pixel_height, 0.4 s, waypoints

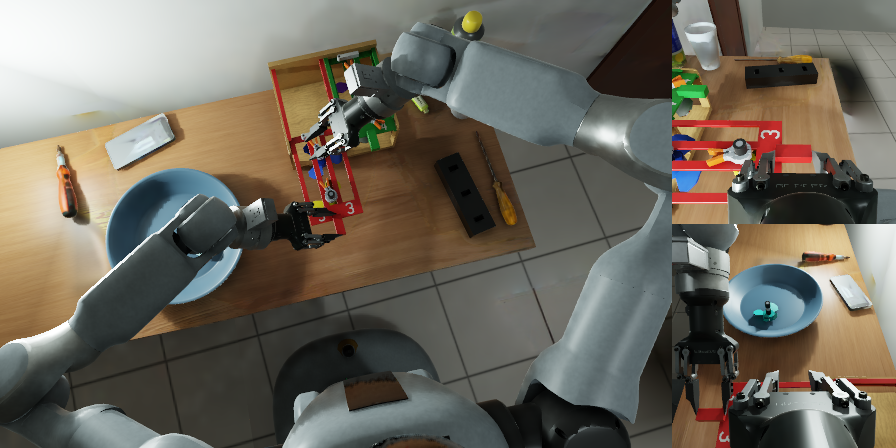R -48 880 355, -62 77 -16, -25 0 97, 36. L 0 988 230, 74 65 17, 25 -2 -97, 45. Camera 1109, 0 97 23, 100 0 0

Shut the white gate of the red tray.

R311148229500500500501 L335221122500500500455
